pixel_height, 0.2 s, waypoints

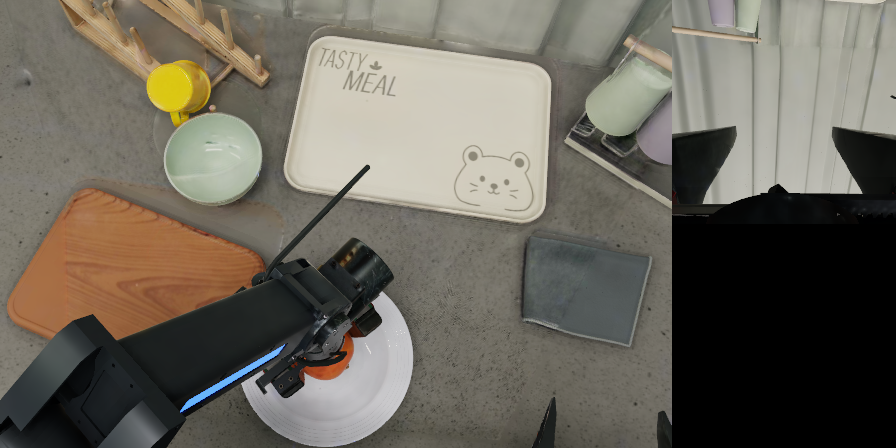R 226 555 41, 13 7 99, -99 5 13, 86. L -15 802 142, 6 100 2, -79 6 -61, 71. Camera 862, 0 93 36, 100 0 0

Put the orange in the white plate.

R607419307 L326353053502499500484
